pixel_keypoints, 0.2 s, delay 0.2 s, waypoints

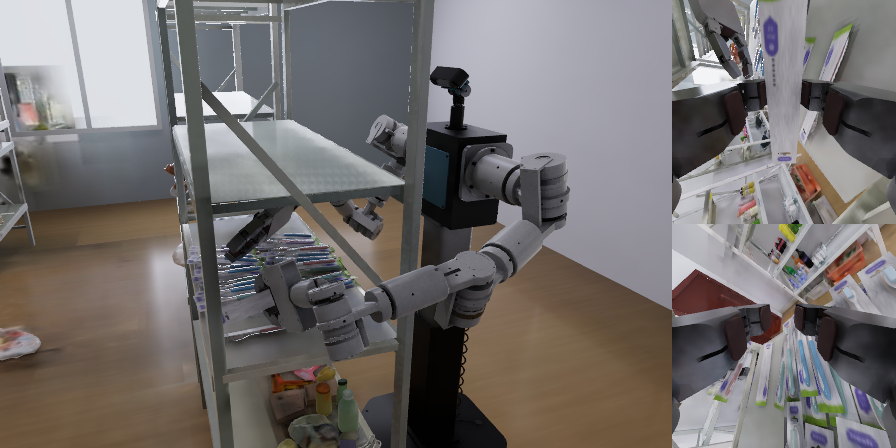R -321 88 1523, -59 54 -60, -26 58 78, 45. L -183 196 1300, -38 16 91, 33 94 -3, 47. Camera 733, 0 -94 -34

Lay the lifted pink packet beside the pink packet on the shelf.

R433513501406544514402548513 L443614499437656481429625497
